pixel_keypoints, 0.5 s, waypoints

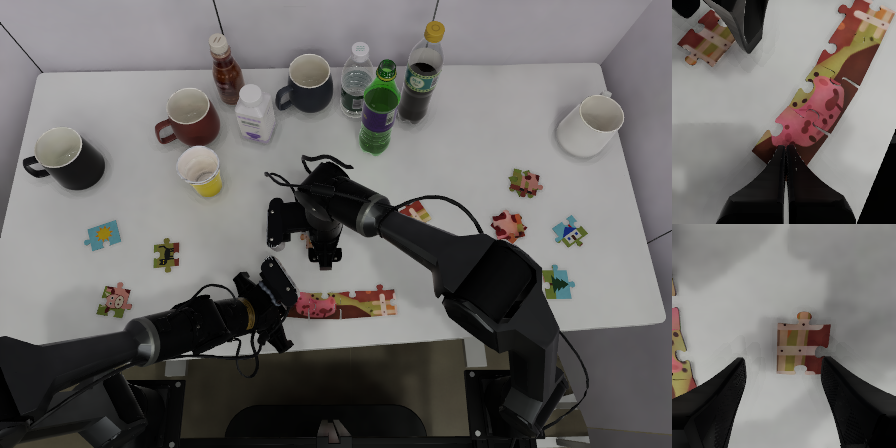R -23 29 863, -3 35 94, -4 -94 35, 61. L -87 142 836, 42 4 90, 57 77 -30, 0. Camera 848, 2 -35 -94

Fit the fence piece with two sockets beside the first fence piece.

R484474511483543510483485508 L408636502451631503445617503
